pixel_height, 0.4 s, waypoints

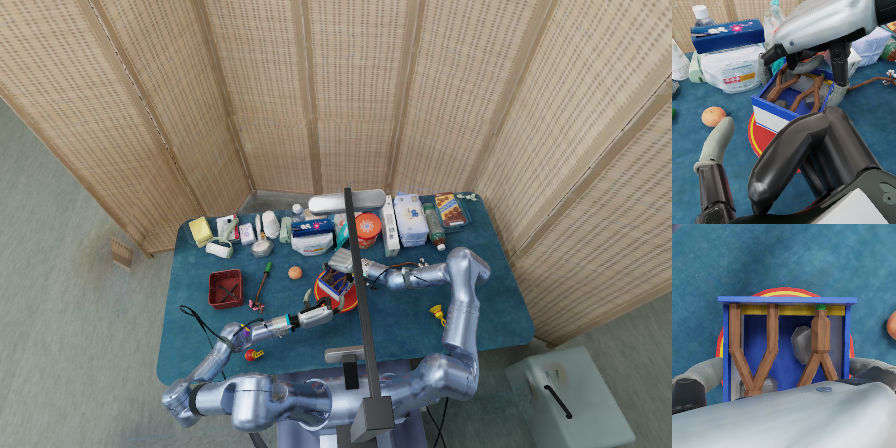R -9 1160 524, -23 93 -27, -78 -1 63, 94, tips -13 71 139, -18 154 143, -32 80 99, -43 85 79, -59 88 69. L -52 1110 440, 20 53 83, 98 -3 -22, 99, tips 19 69 140, 28 158 142, 27 81 76, 46 85 70, 60 86 57. Camera 1324, -1 84 54, 100 2 0

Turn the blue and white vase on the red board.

R339277158502544499456t500500500i500500500l500500500 L302290238503498493506t500500500i500499500
